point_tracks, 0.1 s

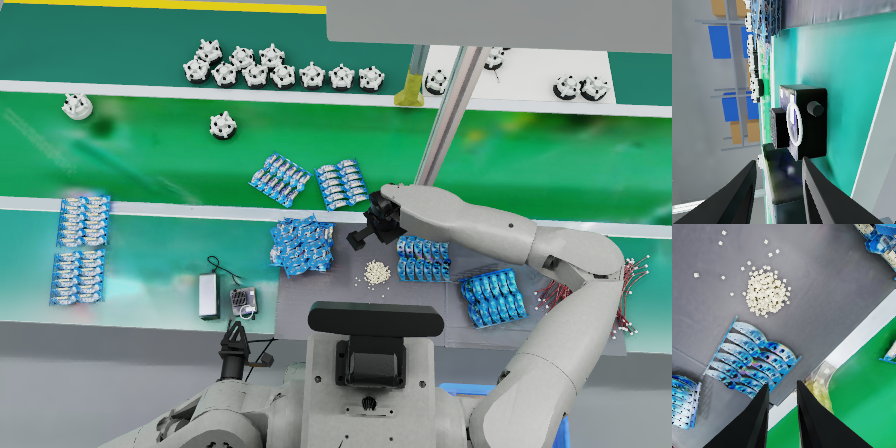R 127 31 1298, 5 41 91, -55 -75 37, 20. L -269 288 1354, 4 -83 55, 0 55 84, 33. Camera 1424, 0 -35 -94
0: (385.9, 216.4, 1.189)
1: (388.3, 241.4, 1.290)
2: (379.6, 230.0, 1.305)
10: (232.5, 370.9, 1.288)
11: (240.6, 331.2, 1.376)
12: (237.5, 324.1, 1.332)

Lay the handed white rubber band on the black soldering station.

0: (385.9, 216.4, 1.188)
1: (388.2, 241.4, 1.290)
2: (379.6, 230.1, 1.305)
10: (229.1, 376.2, 1.249)
11: (237.9, 335.1, 1.338)
12: (234.7, 327.7, 1.293)
